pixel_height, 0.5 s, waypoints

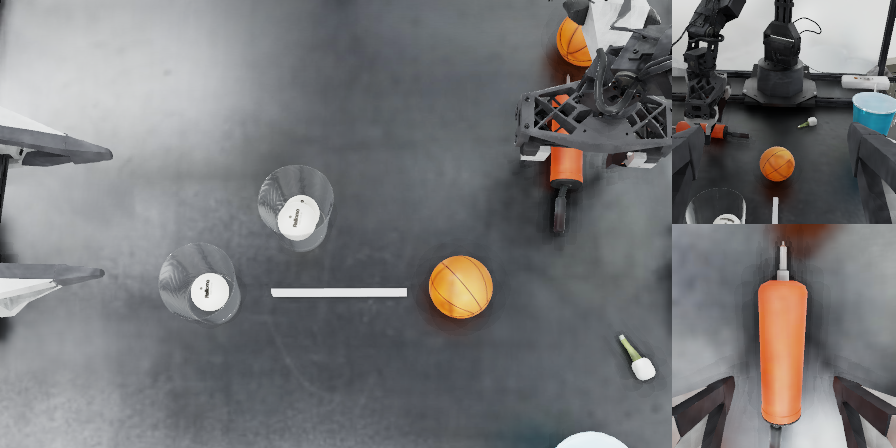R 248 773 302, 1 100 0, 100 -1 -9, 81. L -179 496 155, 100 -1 1, 1 -3 -100, 80. Camera 793, -1 96 28, 100 1 0

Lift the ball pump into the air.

R570157020500500501446 L088211297
